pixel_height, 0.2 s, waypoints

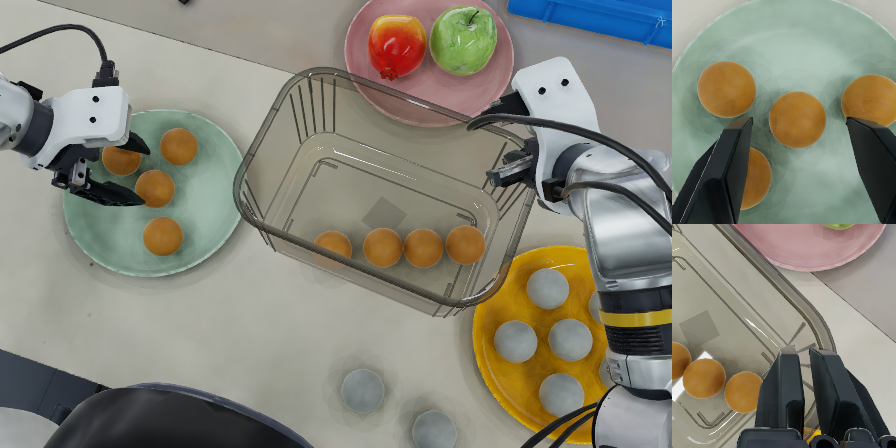R 165 577 290, -23 81 54, 92 1 38, 7. L -197 632 303, 62 79 0, 1 -1 -100, 51. Camera 695, 0 93 37, 100 0 0

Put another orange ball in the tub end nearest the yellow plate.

R514161118500500500493 L151183044500500501501
